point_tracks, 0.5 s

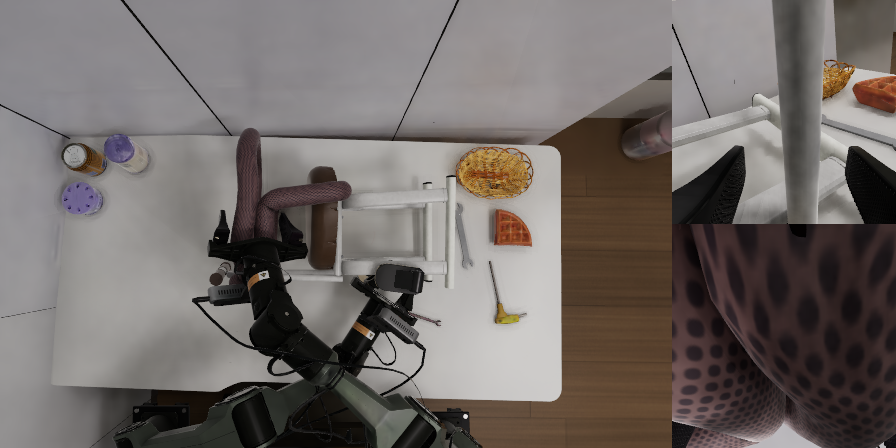R -145 -6 866, -26 -70 66, -92 -4 -40, 99. L 140 108 1067, 55 -82 16, 81 57 14, 61. Camera 1171, 0 -8 -100
0: (264.1, 273.2, 0.787)
1: (285.5, 221.8, 0.890)
2: (218.5, 219.1, 0.843)
10: (371.4, 321.6, 1.048)
11: (416.0, 284.3, 1.073)
12: (386.1, 263.6, 1.062)

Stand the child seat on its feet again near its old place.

0: (266.7, 287.7, 0.770)
1: (288.3, 234.0, 0.874)
2: (220.0, 231.8, 0.826)
10: (366.5, 335.2, 1.044)
11: (411.6, 297.8, 1.069)
12: (381.3, 276.7, 1.058)
